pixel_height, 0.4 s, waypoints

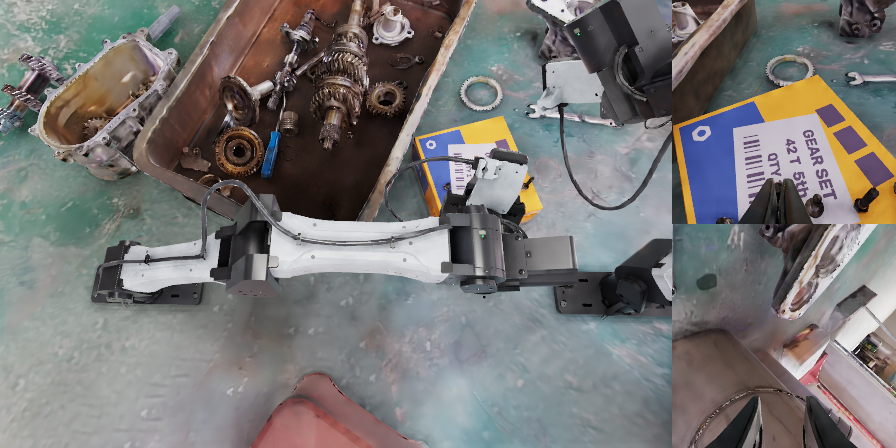R 367 487 386, 46 57 68, -22 -67 71, 22. L 171 575 257, 18 44 88, 98 2 -21, 5. Camera 705, -7 95 31, 100 8 0

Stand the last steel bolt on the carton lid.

R630062218500500500499 L473185107500500500495
